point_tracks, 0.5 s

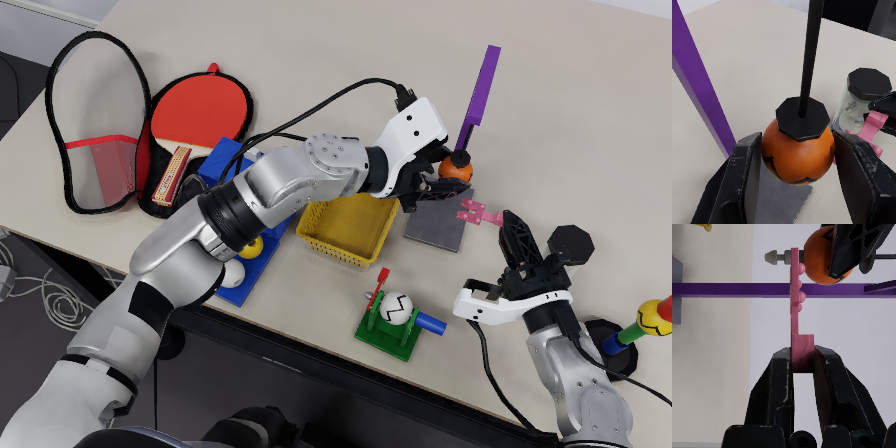R 197 -1 611, -22 -85 48, -1 -48 -87, 12. L 136 -62 614, 88 -5 47, 29 84 -46, 40. Camera 687, 0 -48 -88
0: (550.7, 321.2, 0.554)
1: (504.4, 229.4, 0.624)
2: (511.9, 215.8, 0.597)
10: (364.9, 170.7, 0.558)
11: (464.7, 191.5, 0.600)
12: (444.3, 150.6, 0.628)

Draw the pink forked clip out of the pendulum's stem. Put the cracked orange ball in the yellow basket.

0: (561.6, 333.5, 0.541)
1: (516.8, 235.0, 0.606)
2: (522.3, 226.6, 0.588)
10: (364.8, 170.6, 0.558)
11: (463.5, 189.4, 0.602)
12: (445.0, 152.4, 0.627)
